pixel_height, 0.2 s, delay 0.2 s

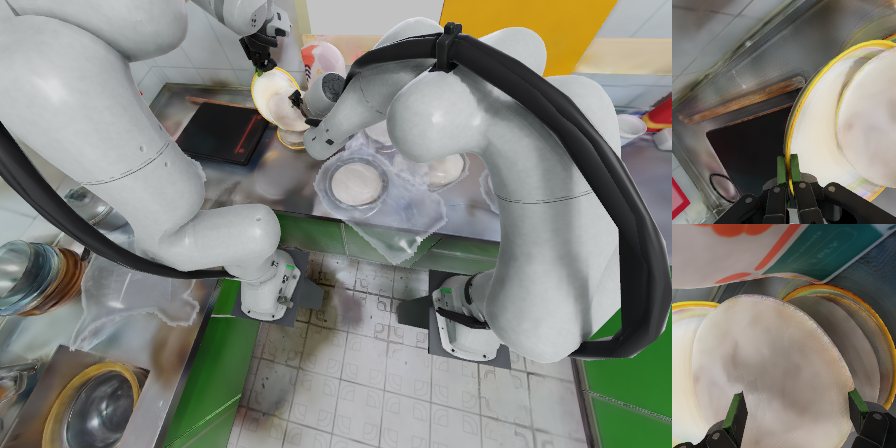R -184 604 710, -44 70 57, 59 70 -40, 88. L -317 480 798, -39 89 25, 74 46 -50, 6. Camera 924, -8 92 38, 100 9 0

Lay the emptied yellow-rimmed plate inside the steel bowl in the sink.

R309122304498499496500 L258069449504501504494
